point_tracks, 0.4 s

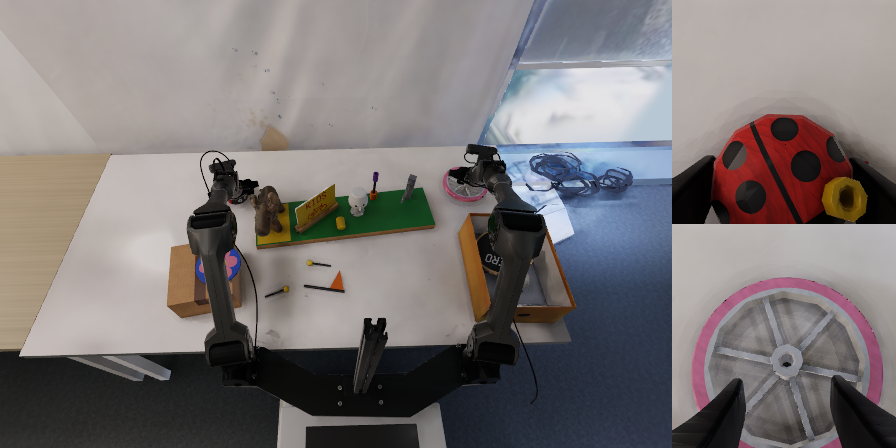R 442 -149 1147, 13 -2 99, 98 17 -12, 49. L -346 -108 1211, -15 7 99, 95 -26 17, 74. Camera 966, -1 -55 -84
0: (480.6, 174.6, 1.028)
1: (459.5, 177.2, 1.151)
2: (481.0, 180.5, 1.143)
10: (231.5, 186.8, 1.093)
11: (249.8, 189.7, 1.219)
12: (222.8, 196.3, 1.203)

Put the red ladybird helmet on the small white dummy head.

0: (480.6, 174.6, 1.028)
1: (459.3, 177.2, 1.151)
2: (481.2, 180.5, 1.143)
10: (237.4, 172.1, 1.036)
11: (251.5, 178.4, 1.159)
12: (235.4, 181.6, 1.152)
